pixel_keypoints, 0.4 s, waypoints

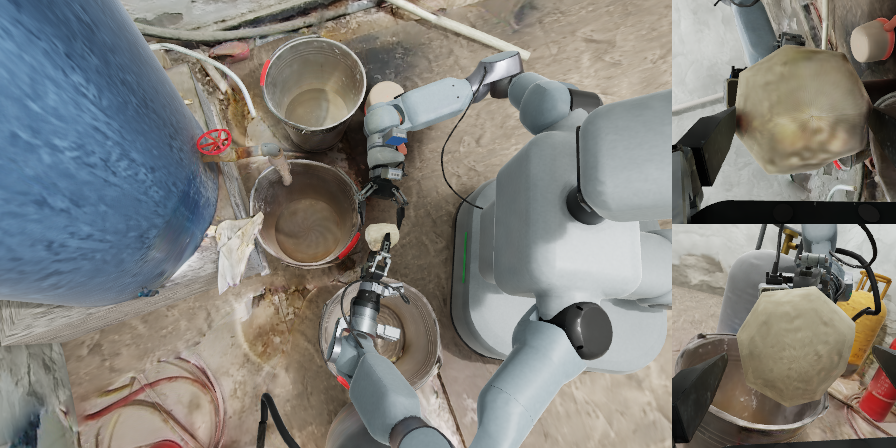R 114 9 1064, -4 97 -26, -92 -13 -36, 101. L 115 36 1061, 25 -88 40, -26 34 90, 83. Camera 1516, 0 -24 -97

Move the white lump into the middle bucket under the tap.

R546450495568523496522513493 L535588500541527484550515518
